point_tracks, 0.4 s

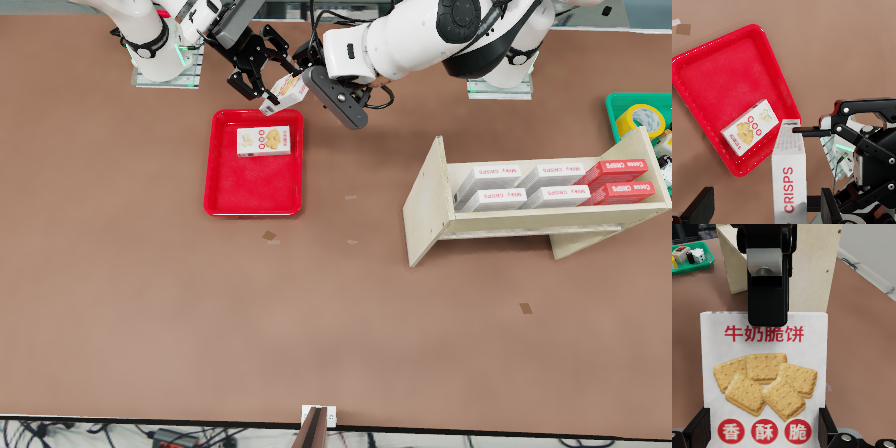R -100 -276 816, 69 52 50, -44 85 -28, 75. L -47 -259 770, -56 -1 83, -68 -56 -47, 80. Camera 1045, 1 -32 -95
0: (238.3, 44.1, 0.757)
1: (297.4, 70.6, 0.830)
2: (275.2, 106.1, 0.803)
10: (348.4, 69.4, 0.671)
11: (292.2, 69.3, 0.746)
12: (329.5, 107.0, 0.794)

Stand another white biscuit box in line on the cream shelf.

0: (239.3, 47.1, 0.750)
1: (298.4, 74.2, 0.823)
2: (275.8, 109.8, 0.797)
10: (344.8, 67.8, 0.669)
11: (287.6, 66.5, 0.741)
12: (325.2, 103.4, 0.792)
